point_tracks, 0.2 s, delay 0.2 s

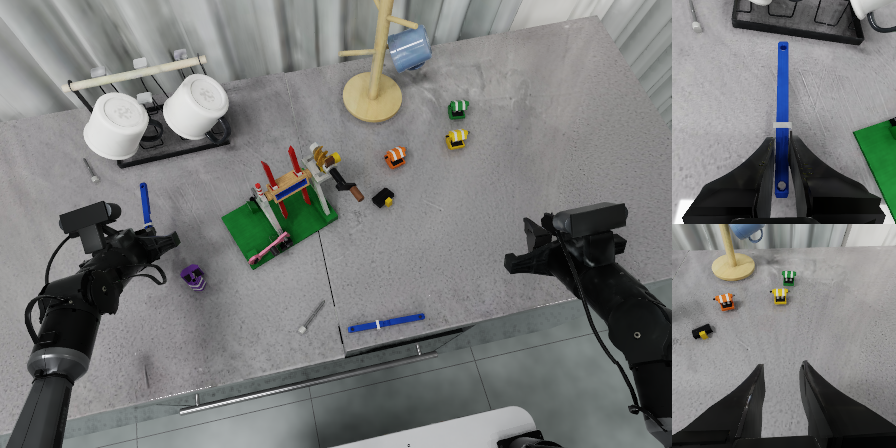R 297 1 631, -17 -51 85, 98 -19 8, 27. L -322 22 733, -4 -32 95, 95 -30 -6, 9. Camera 759, -1 -40 -92
0: (593.5, 274.2, 0.529)
1: (523.3, 227.7, 0.629)
2: (553.4, 221.6, 0.633)
10: (115.3, 265.6, 0.619)
11: (154.6, 234.0, 0.732)
12: (138.6, 239.2, 0.734)

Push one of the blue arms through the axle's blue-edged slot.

0: (593.4, 274.0, 0.529)
1: (523.1, 227.6, 0.629)
2: (553.4, 221.4, 0.633)
10: (135.0, 298.3, 0.586)
11: (173.2, 250.3, 0.690)
12: (163.6, 255.3, 0.695)
